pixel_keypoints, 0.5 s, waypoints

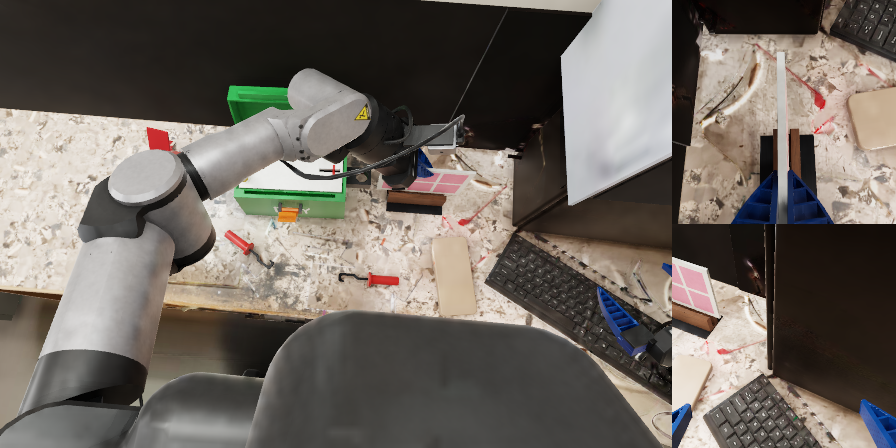R 440 89 645, -25 -59 77, 94 -32 6, 102. L 166 -97 810, 64 25 73, -8 96 -26, 5. Camera 914, 0 -26 -97

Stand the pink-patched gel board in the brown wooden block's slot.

R865690500760612500837569500 L553389513589432512589417510
